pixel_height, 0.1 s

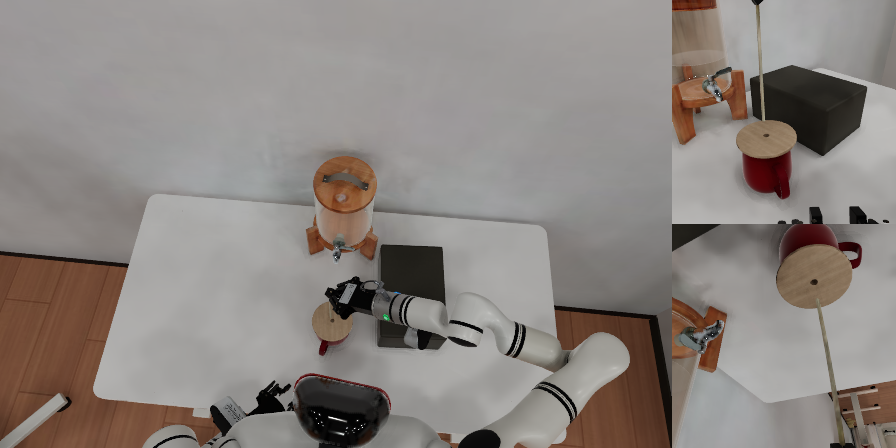R -11 1047 350, -73 58 36, -45 -1 -89, 3. L -106 1204 162, 62 51 59, 69 0 -72, 28. Camera 1361, 0 90 44, 100 0 0

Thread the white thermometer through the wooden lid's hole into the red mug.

R332295304499500499497 L290395157500500500501
